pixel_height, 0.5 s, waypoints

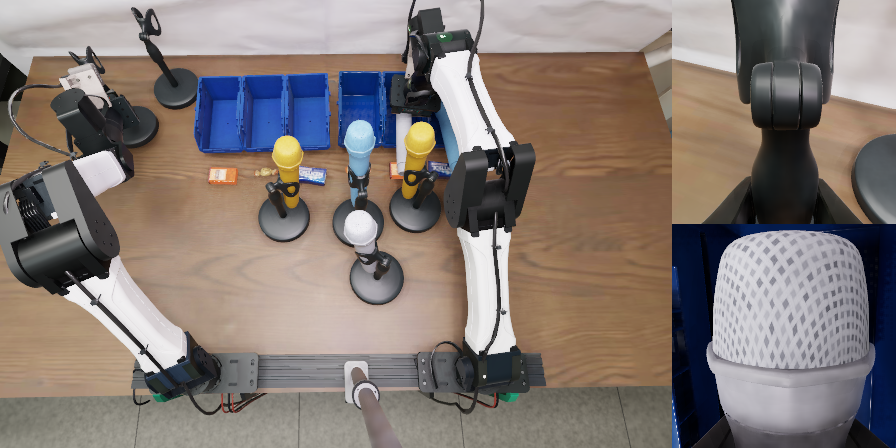R 143 719 492, -14 97 22, 99 15 -4, 37. L -493 667 494, -36 34 87, 93 2 37, 25. Camera 791, -1 95 30, 100 1 0

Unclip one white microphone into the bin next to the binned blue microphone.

R401117050494499499463 L109095123505498500475
